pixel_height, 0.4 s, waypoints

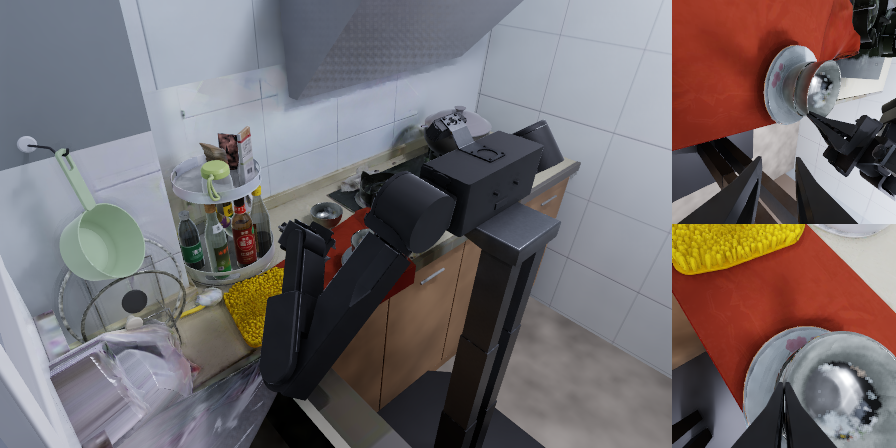R 103 788 1015, -64 77 7, -9 -17 98, 2. L -17 718 922, 45 69 56, 48 -72 50, 25. Camera 890, 0 56 83, 100 0 0

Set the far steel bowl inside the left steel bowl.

R375254090499501498518 L327255166497498500501
